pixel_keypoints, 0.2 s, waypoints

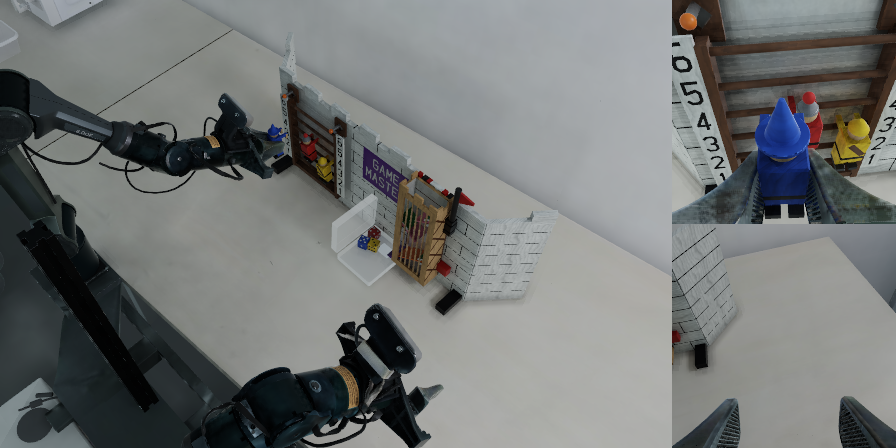R 102 184 761, 72 1 70, 50 69 -53, 55. L -119 -154 1172, 73 -20 66, 61 62 -49, 21. Camera 1010, -1 -61 -79

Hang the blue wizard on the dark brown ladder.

R515746500564683501601760498 L393372510445362519439354509
